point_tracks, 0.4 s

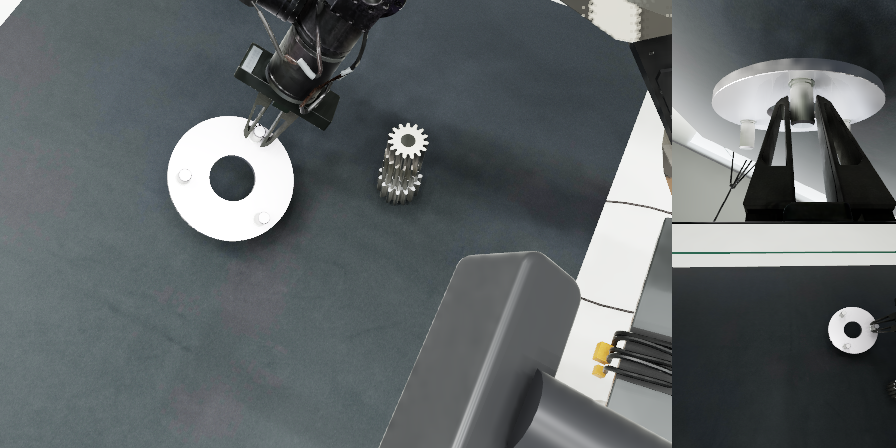R -83 -99 654, -50 51 71, 84 47 26, 13. Camera 659, 0 -36 -93
0: (311.2, 53.9, 0.570)
1: (245.3, 124.3, 0.650)
2: (272.6, 140.2, 0.659)

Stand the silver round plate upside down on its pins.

0: (307.7, 75.2, 0.550)
1: (239.0, 148.4, 0.626)
2: (256.4, 154.5, 0.636)
